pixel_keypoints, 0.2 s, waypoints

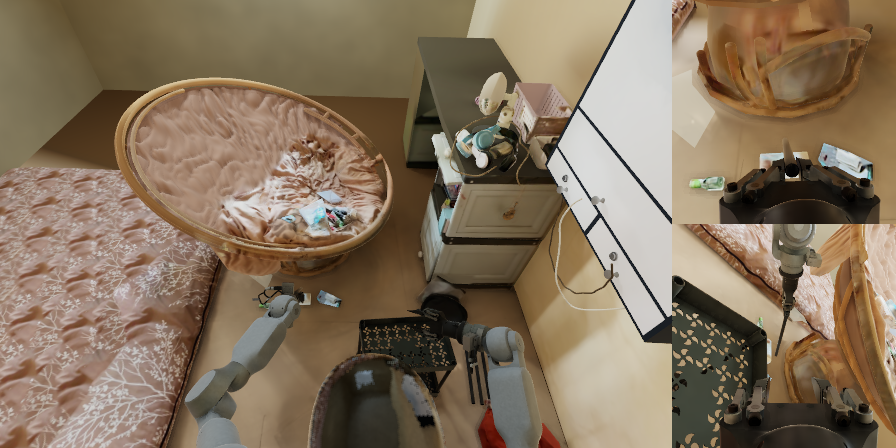R 249 316 1192, -75 -7 66, 2 -100 -8, 47. L -167 285 1476, 1 0 100, 100 0 -1, 13. Camera 1489, 0 -69 -73

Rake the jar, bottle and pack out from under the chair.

R607654500573657500574624500 L456611515462603514457603513
